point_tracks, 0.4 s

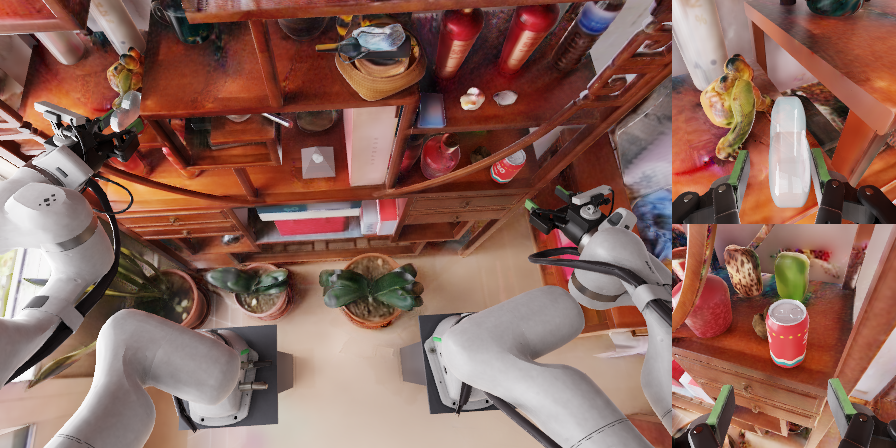R 520 -71 1056, -35 -61 71, 92 -38 12, 83. L -433 -213 861, 34 -69 64, 93 33 -14, 58. Camera 1122, -1 -32 -95
0: (578.2, 225.0, 0.970)
1: (524.5, 203.5, 1.050)
2: (559.5, 188.2, 1.062)
10: (83.2, 155.0, 0.784)
11: (141.7, 126.1, 0.855)
12: (109.0, 115.0, 0.866)

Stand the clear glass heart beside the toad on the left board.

0: (578.2, 225.0, 0.970)
1: (524.6, 203.5, 1.050)
2: (559.4, 188.3, 1.062)
10: (78.9, 152.8, 0.781)
11: (140.5, 124.5, 0.850)
12: (102.1, 111.5, 0.862)
